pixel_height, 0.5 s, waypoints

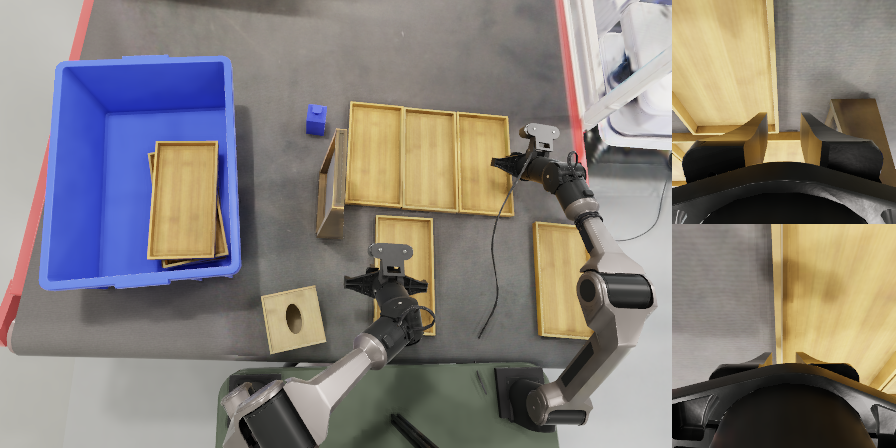R 525 908 413, 2 88 47, -100 0 4, 21. L 163 848 123, 0 87 49, -100 -3 4, 25. Camera 952, 8 96 25, 100 -8 0

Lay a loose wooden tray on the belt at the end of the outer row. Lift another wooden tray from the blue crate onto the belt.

R514165077501500500501 L370263177502500499508
